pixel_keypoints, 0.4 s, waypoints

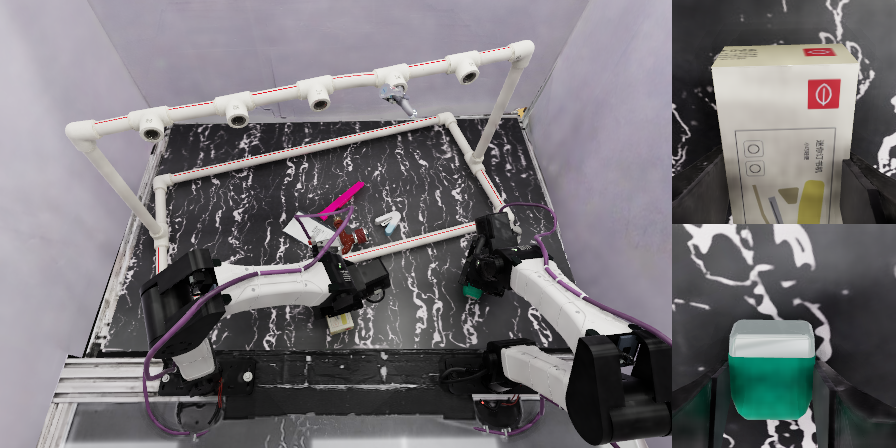R 329 139 876, 17 15 97, 93 32 -21, 42. L -3 184 851, -9 12 99, 96 -25 11, 53. Camera 852, -1 -51 -86

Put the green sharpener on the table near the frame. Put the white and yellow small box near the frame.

R649587502625579501649592503 L503627502511613502484625501
